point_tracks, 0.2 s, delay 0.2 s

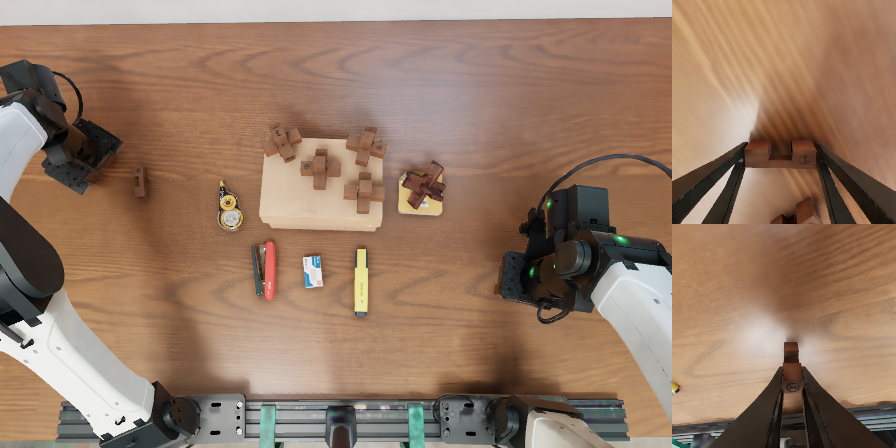R 289 103 639, 1 26 96, 97 24 -7, 18. L -450 -109 744, -20 12 97, 51 -83 21, 69. Camera 705, -1 -25 -97
0: (552.3, 277.4, 0.524)
1: (502.1, 284.4, 0.641)
2: (525.3, 290.1, 0.638)
10: (69.0, 146.3, 0.627)
11: (113.2, 147.6, 0.753)
12: (83.1, 185.3, 0.735)

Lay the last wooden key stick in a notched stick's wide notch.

0: (566.5, 274.1, 0.491)
1: (516.3, 282.4, 0.608)
2: (529.3, 285.5, 0.607)
10: (59.0, 140.2, 0.605)
11: (97.3, 152.6, 0.725)
12: (83.2, 170.2, 0.717)
